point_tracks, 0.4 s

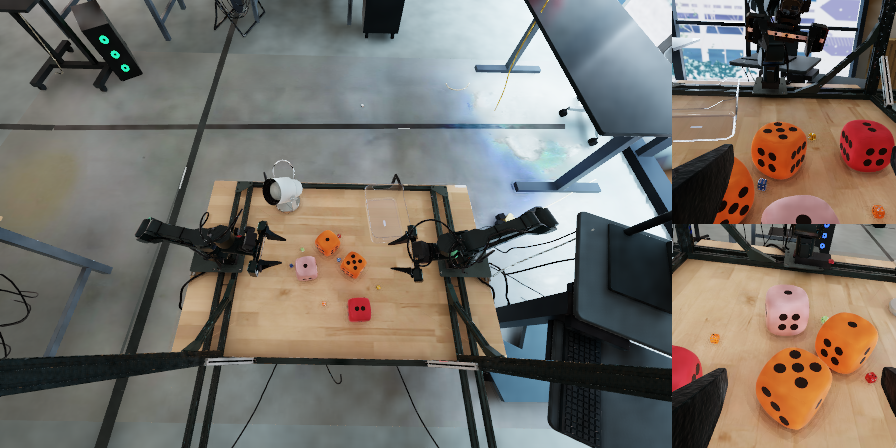R 195 110 891, -94 14 32, -3 -95 32, 80. L -190 92 889, 99 13 7, -8 88 -46, 80. Camera 1056, 1 -42 -91
0: (429.6, 252.4, 0.853)
1: (394.3, 270.6, 0.875)
2: (391.4, 241.9, 0.907)
10: (245.1, 246.7, 0.880)
11: (278.0, 264.8, 0.866)
12: (283.2, 237.7, 0.912)

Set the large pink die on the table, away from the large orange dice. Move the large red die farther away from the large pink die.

0: (408.4, 277.8, 0.811)
1: (379.4, 299.3, 0.869)
2: (375.9, 269.8, 0.908)
10: (253.3, 250.1, 0.858)
11: (287.0, 269.5, 0.889)
12: (288.8, 242.5, 0.934)
